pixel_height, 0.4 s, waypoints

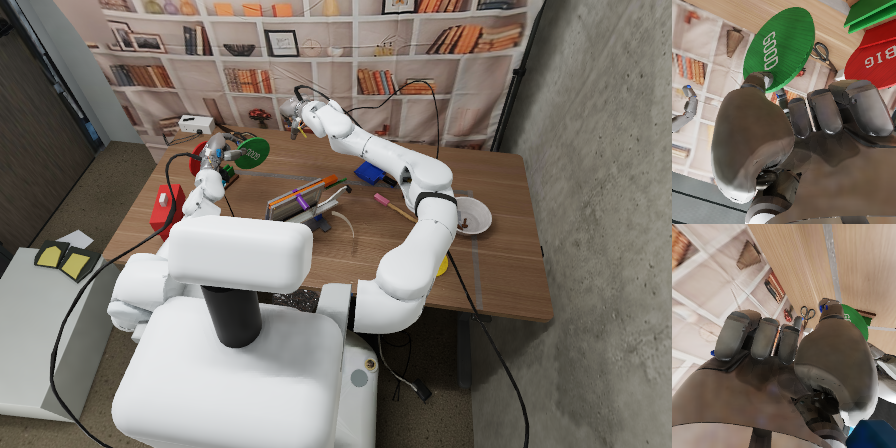R -142 818 1017, 7 95 30, 27 27 -92, 37, tips -66 -142 231, -61 -189 231, -31 -148 132, -10 -150 128, 9 -157 121. L -312 878 1002, 52 66 54, -66 -10 75, 4, tips -52 163 212, -53 177 214, -28 156 122, -8 158 118, 12 163 109. Camera 1106, 0 79 61, 100 0 0

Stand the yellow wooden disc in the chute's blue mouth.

R313129283502520508511t498504501i498495501r500500500 L227148207495479504496t500500500i500500500m500500500
